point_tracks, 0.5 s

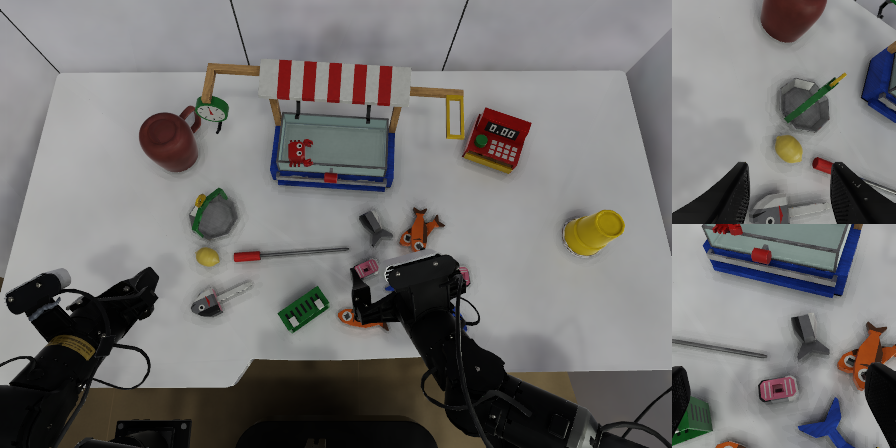R 77 61 610, -28 -48 83, 95 -25 18, 99. L -275 82 590, 9 -45 89, 86 -41 -30, 44. Camera 757, 0 -31 -95
0: (429.9, 323.9, 0.510)
1: (350.8, 278.5, 0.599)
2: (429.0, 255.7, 0.621)
10: (81.0, 345.4, 0.483)
11: (152.3, 275.0, 0.580)
12: (118.4, 292.3, 0.599)

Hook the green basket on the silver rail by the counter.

0: (392.3, 349.7, 0.528)
1: (316.9, 313.2, 0.617)
2: (390.0, 278.0, 0.639)
10: (80.9, 345.2, 0.483)
11: (152.4, 274.8, 0.580)
12: (118.1, 292.3, 0.599)
